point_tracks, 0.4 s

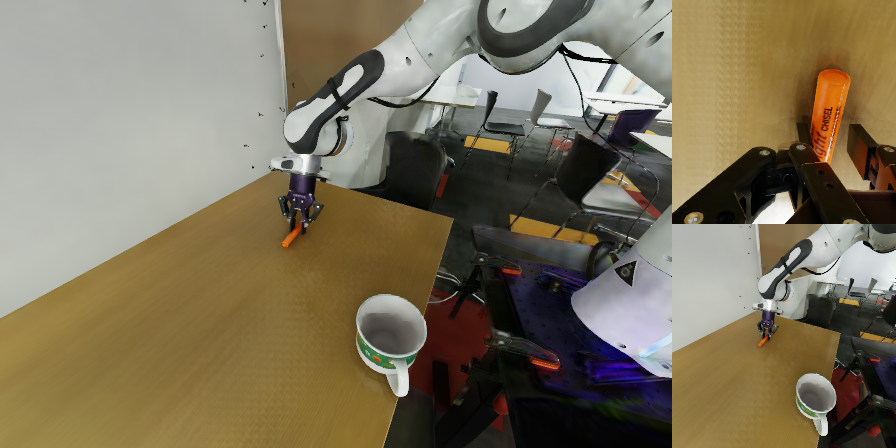R -114 14 765, -14 95 29, 94 22 -27, 29. Camera 480, 3 -81 -59
0: (301.9, 189.1, 0.730)
1: (290.5, 226.9, 0.771)
2: (305.2, 230.6, 0.758)

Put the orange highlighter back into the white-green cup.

0: (301.1, 189.0, 0.731)
1: (293.9, 227.7, 0.768)
2: (299.9, 229.3, 0.763)
